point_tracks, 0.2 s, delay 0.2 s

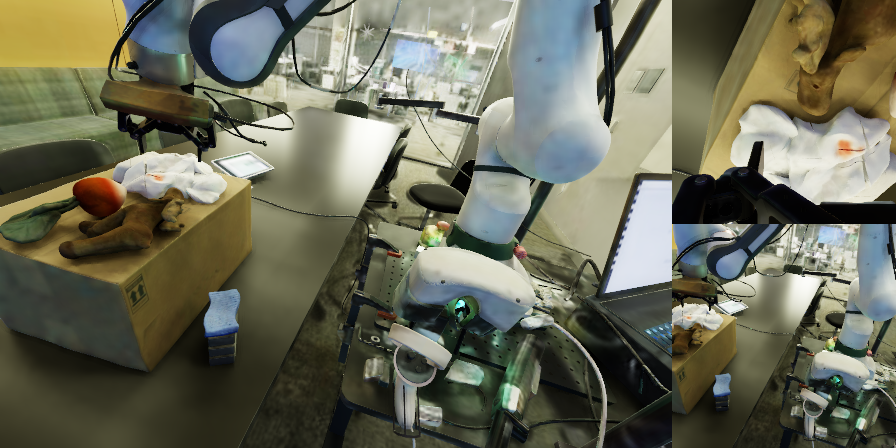R -324 -134 546, -36 60 71, -92 -9 -39, 91. Camera 623, 16 -84 -52
0: (168.2, 100.7, 0.461)
1: (203.5, 161.4, 0.568)
2: (139.4, 150.9, 0.525)

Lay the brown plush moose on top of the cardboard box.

0: (182.3, 88.3, 0.456)
1: (216.9, 151.5, 0.563)
2: (153.5, 141.6, 0.522)
